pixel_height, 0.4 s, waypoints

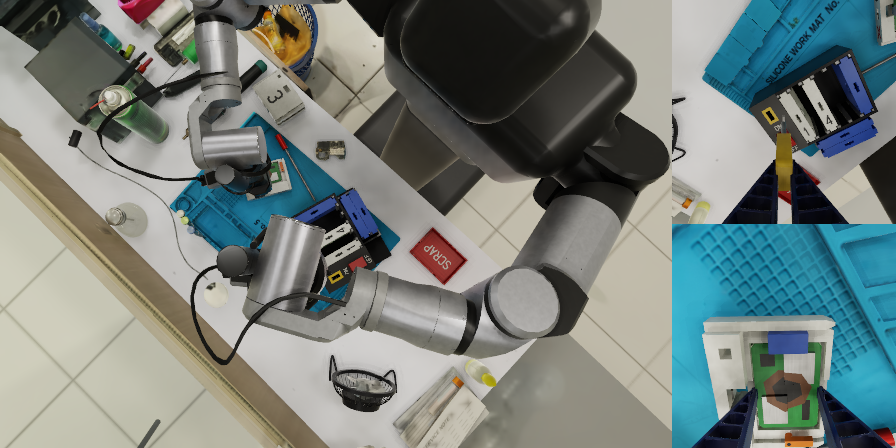R -171 1029 198, 0 100 0, -26 0 96, 46. L -46 773 -21, 0 100 0, 1 0 100, 11. Camera 1051, 0 100 8, 100 0 0

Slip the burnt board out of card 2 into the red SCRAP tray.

R265175022500500500489 L310281271500499500489
